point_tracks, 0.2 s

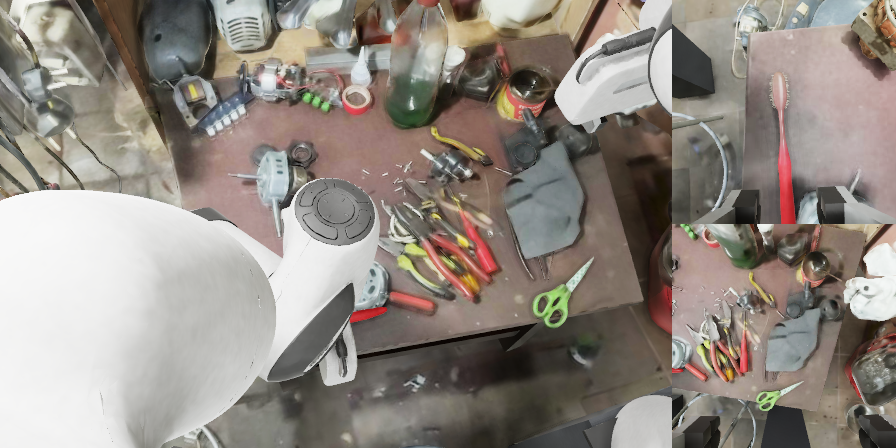R 303 -119 620, 1 42 91, 94 -32 14, 78. L -22 109 766, -8 43 90, -22 -89 40, 31. Camera 819, 0 -42 -91
0: (697.1, 21.4, 0.511)
1: (592.3, 120.9, 0.613)
2: (676.6, 92.9, 0.626)
10: (324.4, 277.4, 0.658)
11: (314.5, 292.0, 0.776)
12: (323.1, 330.2, 0.756)

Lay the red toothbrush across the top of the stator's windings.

10: (327.1, 279.1, 0.662)
11: (316.2, 292.8, 0.781)
12: (326.3, 332.3, 0.760)
